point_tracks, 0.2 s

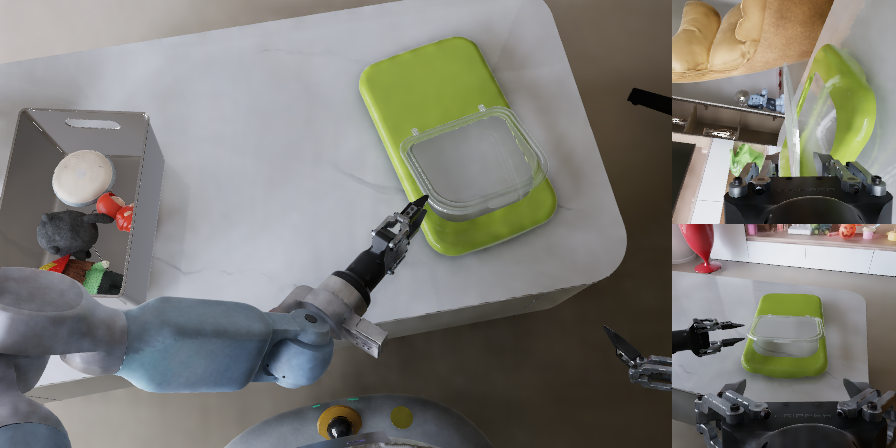R 366 100 782, -37 -50 78, 89 -42 15, 104. L 133 -25 993, 62 -66 42, 3 56 83, 37. Camera 1016, 0 -31 -95
0: (722.6, 374.8, 0.688)
1: (596.8, 329.7, 0.773)
2: (681.2, 284.6, 0.791)
10: (376.1, 260.7, 0.942)
11: (421.5, 218.2, 1.017)
12: (424.5, 196.3, 0.970)

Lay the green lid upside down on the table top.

0: (722.5, 374.6, 0.688)
1: (596.7, 329.6, 0.773)
2: (681.2, 284.5, 0.791)
10: (350.7, 231.2, 0.943)
11: (398.9, 207.8, 1.039)
12: (413.3, 170.5, 0.957)
